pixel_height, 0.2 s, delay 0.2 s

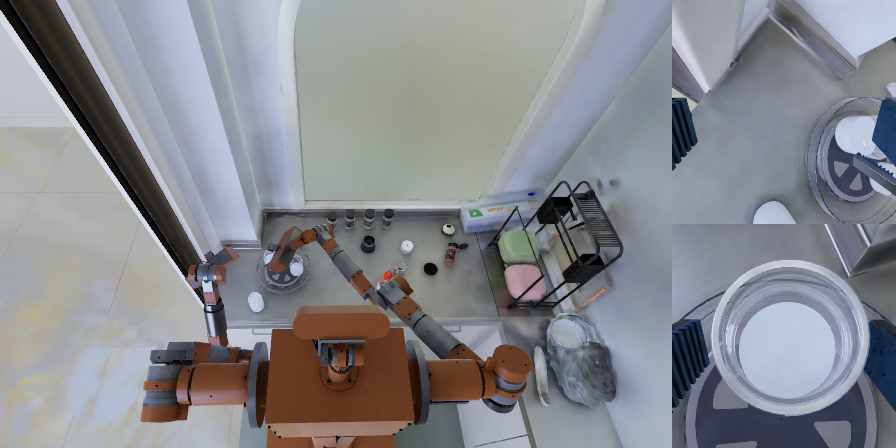R -216 1254 709, -54 82 17, 30 0 95, 76. L -371 1166 631, 0 83 56, 78 -35 52, 88. Camera 1332, 2 82 57, 100 -3 0

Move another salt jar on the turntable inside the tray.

R276261133503502506501 L223264167
